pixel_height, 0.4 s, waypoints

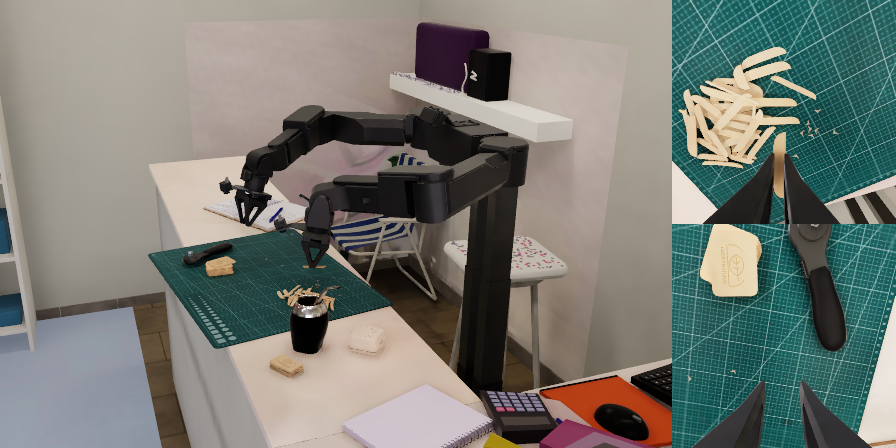R -251 670 1862, -24 95 -19, -62 0 79, 27. L -57 688 1607, -14 99 3, 4 -2 100, 7. Camera 772, 0 34 94, 100 0 0

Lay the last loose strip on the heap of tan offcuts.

R246221101500500500501 L312276057498499499494
